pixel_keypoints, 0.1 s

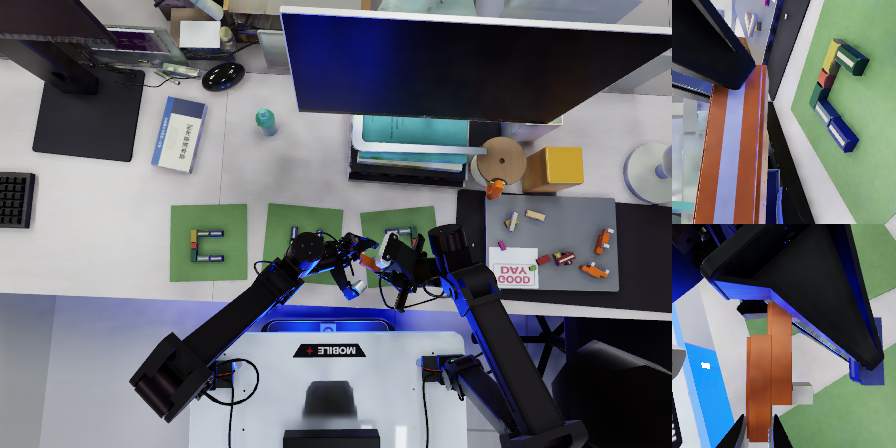R 99 103 822, -72 6 69, 37 -81 46, 11. L 74 46 846, 88 -20 42, -33 35 87, 15. Camera 958, 3 -9 -100

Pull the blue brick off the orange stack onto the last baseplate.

R593572501544575504546564498 L485550500531533497535527503
